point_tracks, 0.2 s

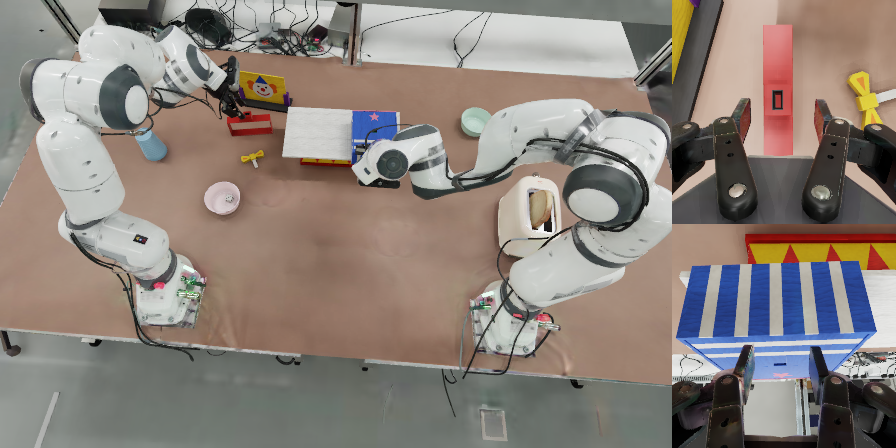R 122 -239 1180, -2 -31 95, -100 -4 -3, 40. L -332 -399 1329, 40 34 85, 10 91 -41, 50. Camera 1190, 2 -40 -92
0: (379.9, 152.4, 1.065)
1: (384.5, 148.1, 1.181)
2: (365.4, 147.1, 1.179)
10: (219.3, 88.6, 1.227)
11: (241.7, 118.6, 1.315)
12: (241.8, 103.0, 1.343)

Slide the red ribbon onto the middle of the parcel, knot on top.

0: (383.8, 138.3, 1.034)
1: (387.6, 139.8, 1.153)
2: (368.7, 135.4, 1.148)
10: (222.8, 91.6, 1.244)
11: (244.8, 120.7, 1.332)
12: (244.7, 105.3, 1.360)
